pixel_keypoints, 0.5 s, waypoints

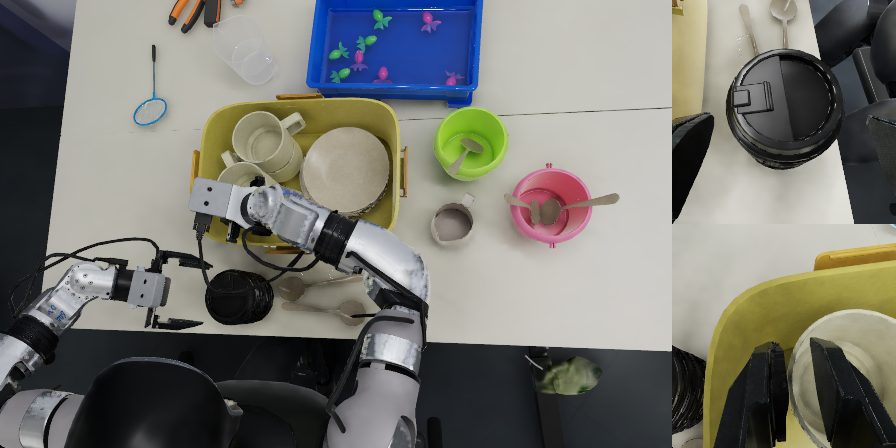R -177 -21 779, -61 1 79, 15 -98 13, 21. L -218 115 783, 87 19 45, -13 98 -15, 83. Camera 874, -18 -16 -97

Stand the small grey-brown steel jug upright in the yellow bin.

R425473487386499488392457489 L287591500360656500371557501
